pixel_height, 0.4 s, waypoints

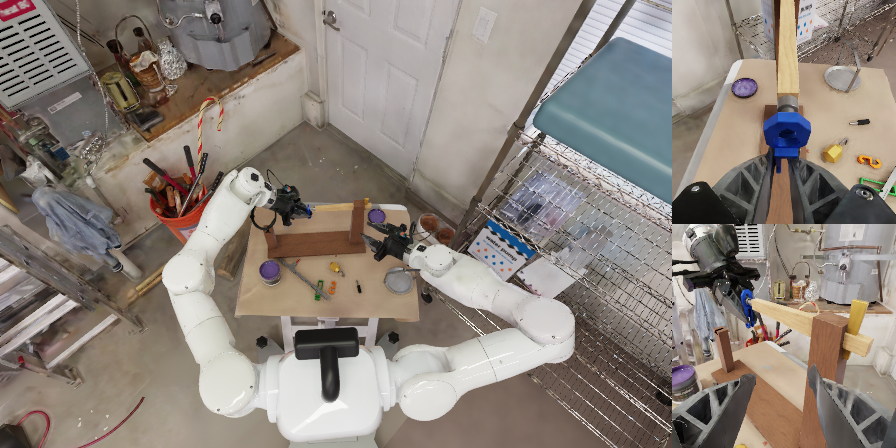R 116 1016 572, -73 31 61, 64 0 77, 39. L -76 1055 648, 71 71 5, 8 -2 -100, 12. Camera 1283, 2 86 50, 100 -2 0

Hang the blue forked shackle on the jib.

R366230266500500500501 L309215227500500500488
